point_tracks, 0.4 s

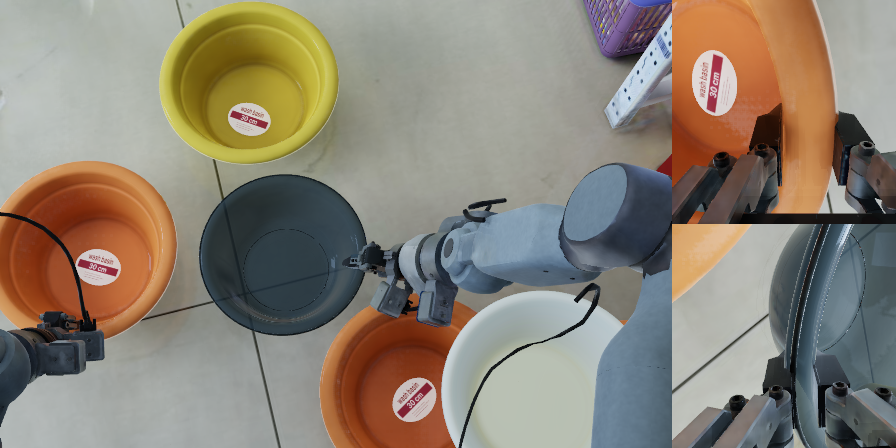R 21 63 1398, -58 6 81, -79 -29 -55, 10. L -394 169 1371, 10 -3 99, 4 100 2, 24. Camera 1440, 0 -31 -95
0: (397.8, 262.3, 1.300)
1: (356.6, 266.4, 1.406)
2: (342.0, 261.5, 1.389)
10: (49.7, 345.6, 1.252)
11: (83.2, 346.8, 1.371)
12: (82.0, 318.9, 1.370)

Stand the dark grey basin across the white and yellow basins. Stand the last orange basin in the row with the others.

0: (409.2, 254.0, 1.248)
1: (362.8, 257.5, 1.351)
2: (352.7, 253.9, 1.340)
10: (49.5, 345.6, 1.251)
11: (82.7, 339.3, 1.371)
12: (82.1, 326.5, 1.370)
